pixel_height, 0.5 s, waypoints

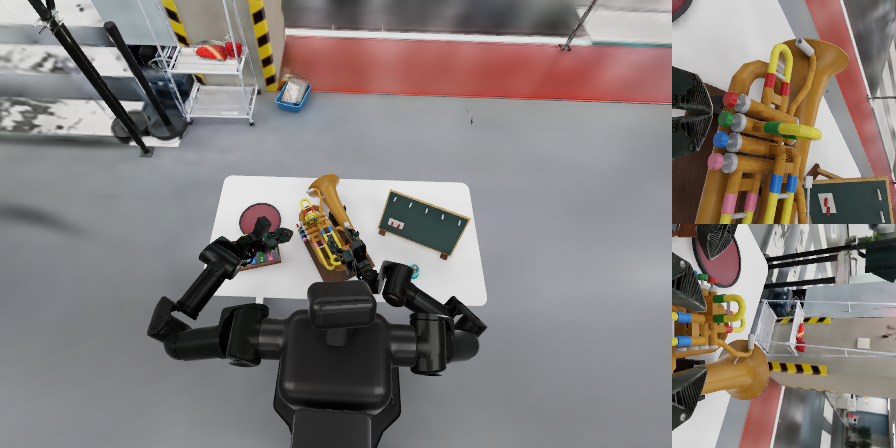R -2 1164 582, -43 29 86, 89 -1 45, 53. L -194 1273 634, 61 58 55, 67 0 -74, 0. Camera 1415, -1 88 47, 100 1 0

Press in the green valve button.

R322228238499499500507 L291233142500500500500
